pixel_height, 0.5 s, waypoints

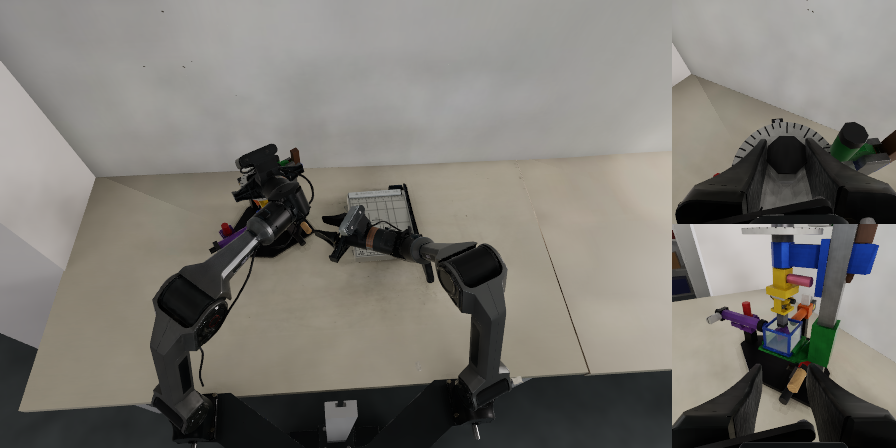R -32 868 530, -87 26 41, 43 1 90, 36. L -178 737 596, -43 53 73, 86 0 50, 30. Camera 992, 0 85 53, 100 0 0

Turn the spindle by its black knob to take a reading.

R323227124500500500499 L260174254500506500515
